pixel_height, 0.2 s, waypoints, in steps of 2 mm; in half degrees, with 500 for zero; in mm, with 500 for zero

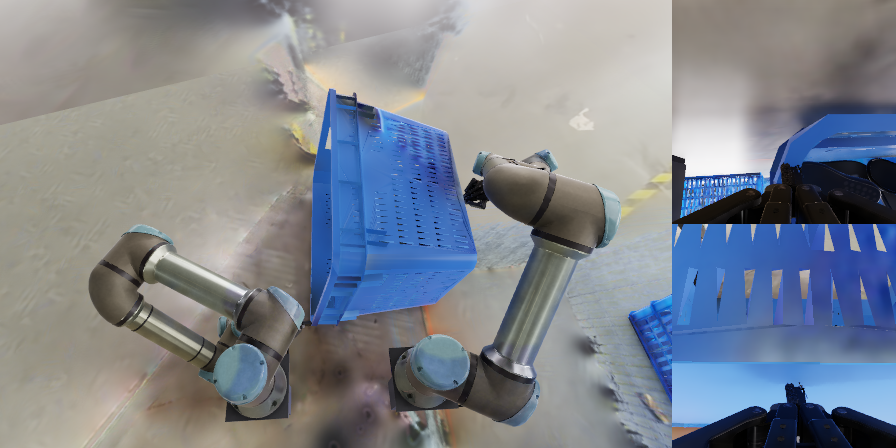R 441 1112 769, -72 70 -2, -2 0 100, 1. L -118 1385 405, 89 42 17, -15 -6 99, 2. Camera 1458, -1 85 52, 100 1 0

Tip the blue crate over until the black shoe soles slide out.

R458200179500500500499 L307324036500500500501
